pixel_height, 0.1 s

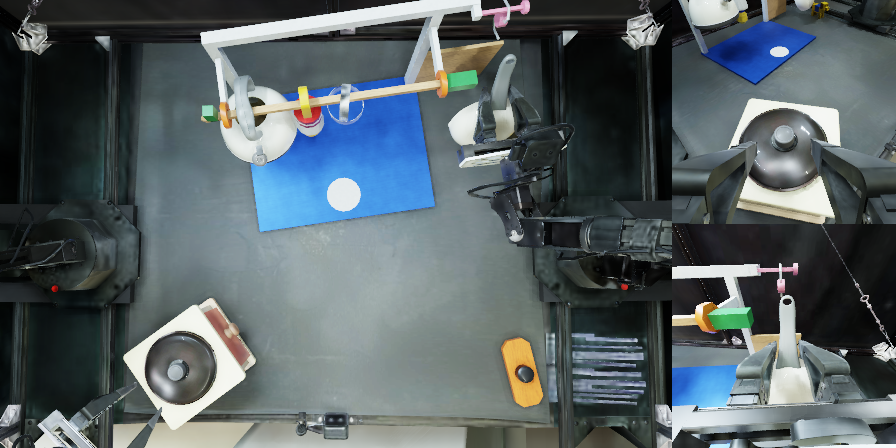R 244 686 244, -15 5 99, 99 2 15, 30. L -294 685 -225, 60 52 62, 72 1 -70, 46. Camera 870, -1 100 6, 100 1 0

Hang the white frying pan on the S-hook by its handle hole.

R496087186501499499484 L144402185500500500501
